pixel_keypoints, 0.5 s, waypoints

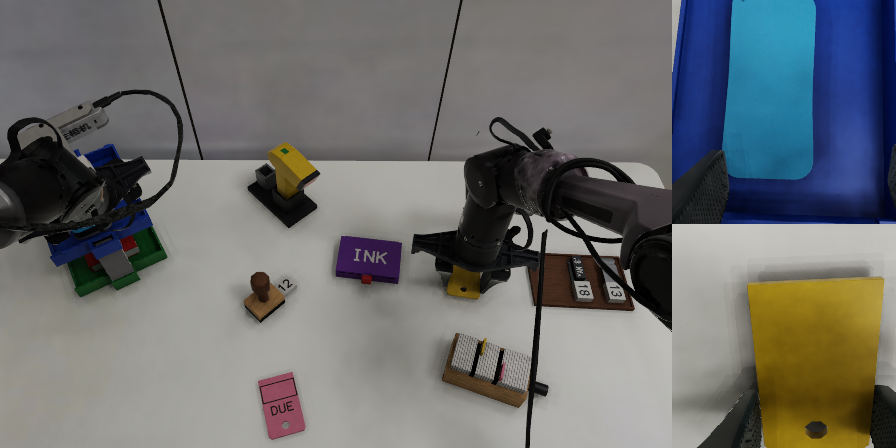R 184 79 774, 1 61 80, 98 14 -12, 45. L -315 -25 704, -26 7 96, 81 -53 26, 70. Camera 688, 0 -59 -80

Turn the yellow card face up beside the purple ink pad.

R646497461601552475643554488 L263467442329462451269537459
